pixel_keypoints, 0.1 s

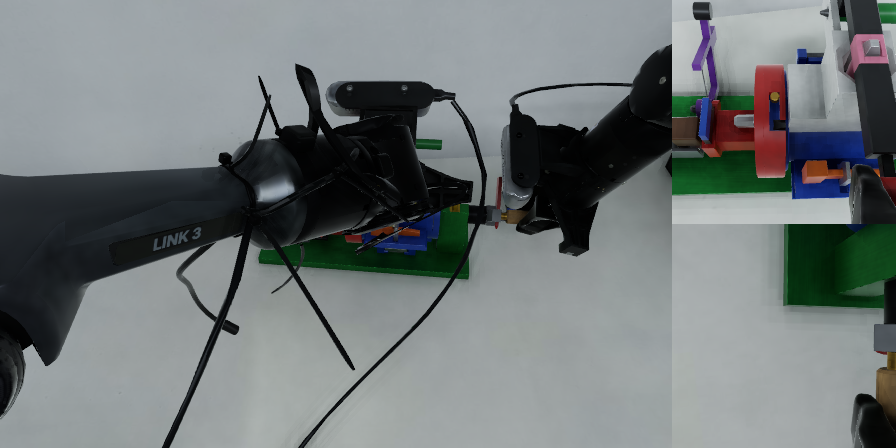R 215 -8 626, -26 43 86, 12 -87 47, 15. L 59 -32 570, 14 -2 99, 99 6 -14, 14. Camera 547, -5 -69 -72

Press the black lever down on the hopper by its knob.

R760361522690468521690436516 L551447500571455500543452499
